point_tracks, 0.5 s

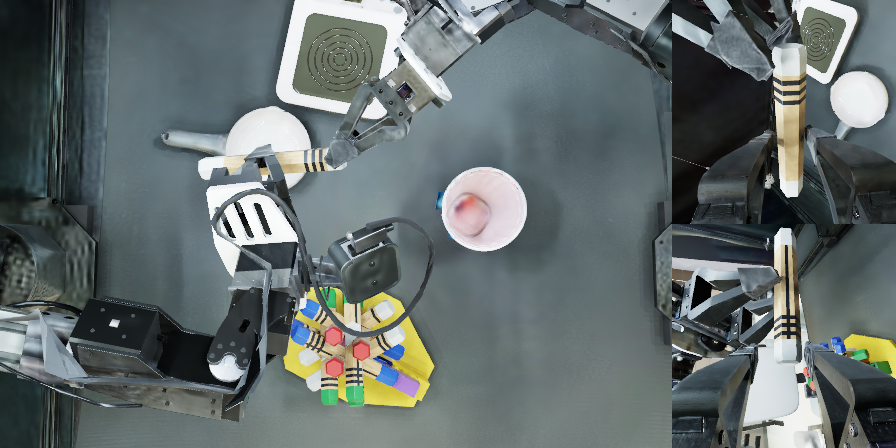R 3 -65 570, -74 60 31, 17 -28 94, 34. L -60 -51 586, 10 -72 69, 19 69 70, 22. Camera 863, -6 -7 -100
0: (444.8, 62.4, 0.533)
1: (333.9, 157.7, 0.545)
2: (343.5, 147.2, 0.595)
10: (245.3, 268.1, 0.503)
11: (276.4, 185.0, 0.600)
12: (264.8, 151.2, 0.571)

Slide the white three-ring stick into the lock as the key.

0: (438.0, 65.1, 0.540)
1: (328.7, 159.2, 0.552)
2: (339.4, 149.7, 0.602)
10: (245.3, 268.1, 0.503)
11: (273.5, 176.6, 0.593)
12: (267.9, 160.3, 0.579)
